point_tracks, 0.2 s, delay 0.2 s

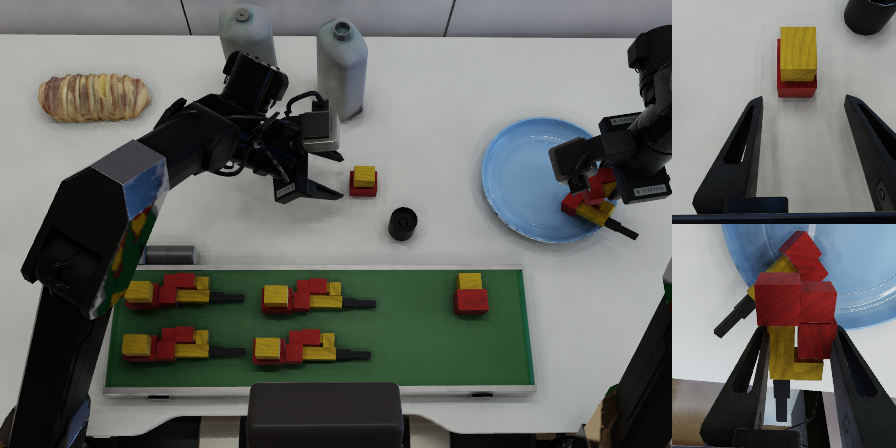R 352 -56 843, 0 32 95, -16 -94 31, 35. L -3 -67 897, 75 23 62, 0 94 -35, 53. Camera 865, 2 -35 -94
0: (653.6, 139.6, 0.730)
1: (617.0, 200.6, 0.835)
2: (604.4, 161.1, 0.852)
10: (261.2, 148.7, 0.823)
11: (333.5, 200.1, 0.884)
12: (333.6, 151.0, 0.910)

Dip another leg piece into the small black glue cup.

0: (659.2, 191.4, 0.723)
1: (605.7, 235.0, 0.832)
2: (603.2, 220.1, 0.839)
10: (261.1, 148.7, 0.823)
11: (333.5, 200.4, 0.884)
12: (333.5, 150.8, 0.910)
